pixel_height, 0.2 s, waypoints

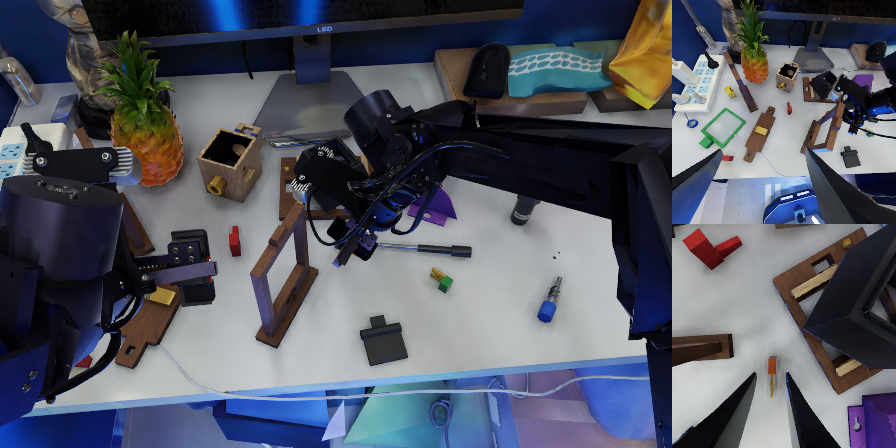R 19 573 412, -34 92 18, 48 0 88, 31. L -182 394 263, -7 66 75, 99 -1 11, 88. Camera 607, 0 80 61, 100 0 0

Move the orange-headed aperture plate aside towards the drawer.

R347240025500500500501 L134257213
